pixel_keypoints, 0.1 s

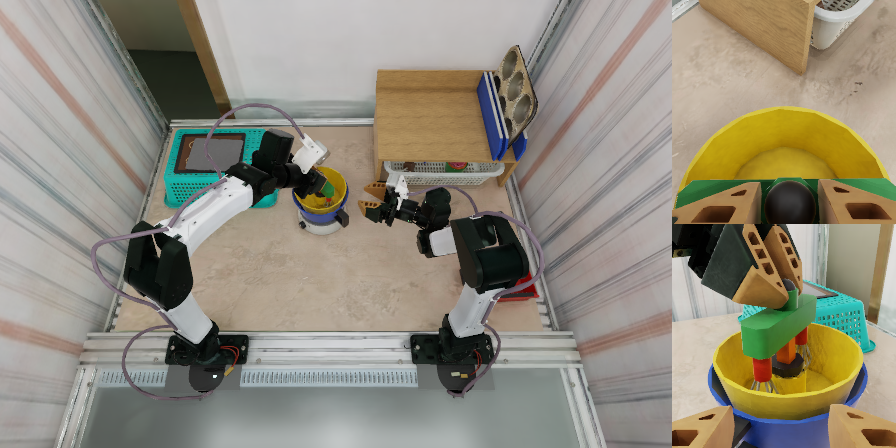R 75 -71 943, -93 -33 18, 37 -80 47, 39. L -45 -124 943, 60 -11 79, 63 67 -39, 22. Camera 960, -1 -48 -88

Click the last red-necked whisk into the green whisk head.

R574481500524474498533444502 L451431507486434510481427501
